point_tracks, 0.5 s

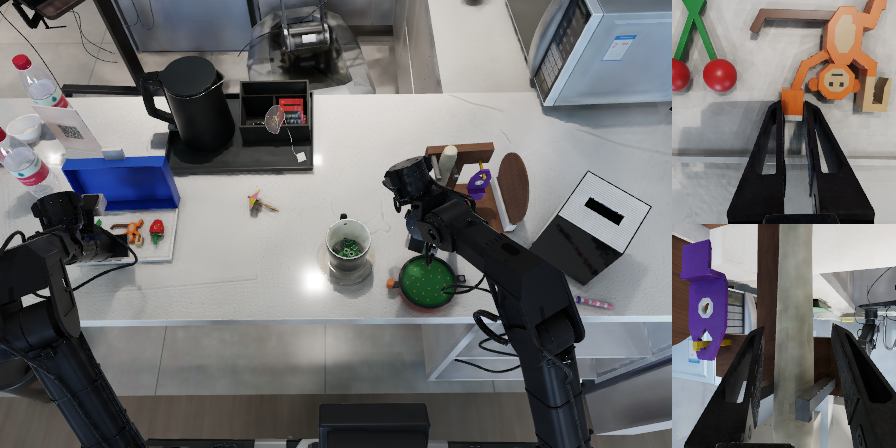R 197 -69 920, 31 -35 88, -92 -33 19, 40. L -464 46 996, -4 3 100, 100 -5 4, 12. Camera 918, 0 -48 -88
0: (429.3, 208.2, 0.813)
1: (452.7, 193.4, 0.914)
2: (423.0, 183.6, 0.925)
10: (87.3, 246.9, 0.877)
11: (122.8, 245.5, 0.997)
12: (107.5, 246.4, 0.996)

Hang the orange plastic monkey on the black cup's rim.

0: (428.4, 209.4, 0.803)
1: (452.0, 194.3, 0.904)
2: (421.7, 184.3, 0.915)
10: (87.3, 246.9, 0.877)
11: (119.9, 245.7, 0.997)
12: (110.3, 246.2, 0.996)
